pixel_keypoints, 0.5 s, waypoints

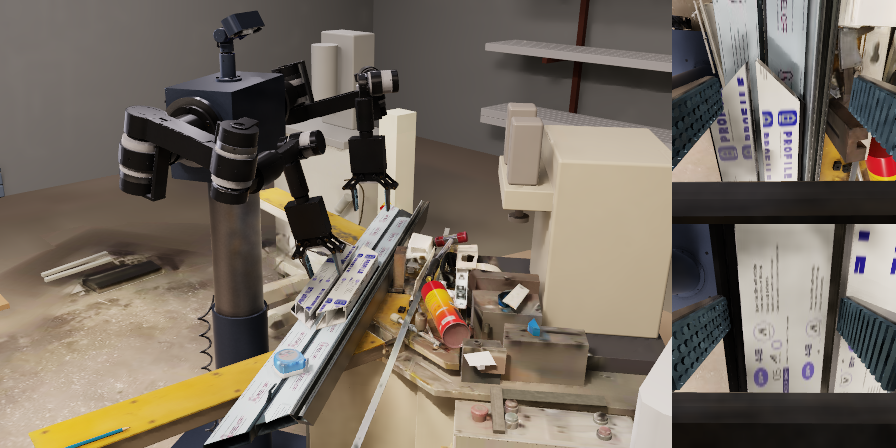R -27 127 1914, 27 89 36, 93 -15 -34, 72. L 100 -40 2051, 9 94 32, 95 1 -30, 81. Camera 847, 0 -94 -34

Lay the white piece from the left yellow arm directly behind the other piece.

R482513498478578498513571497 L533416499555480498516480499
